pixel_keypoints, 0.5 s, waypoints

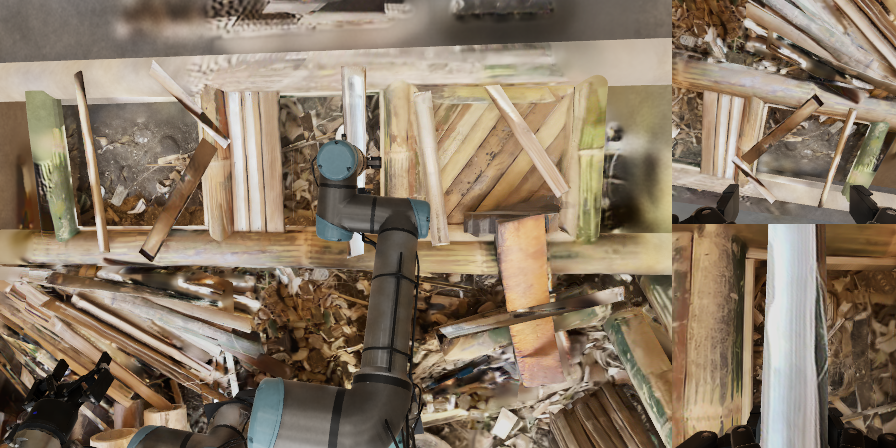R 48 -148 1247, 15 -9 98, -99 -2 15, 53. L -475 256 966, 4 -56 83, -97 19 17, 87. Camera 1446, -15 10 -98

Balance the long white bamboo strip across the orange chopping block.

R512407491526409494512409489
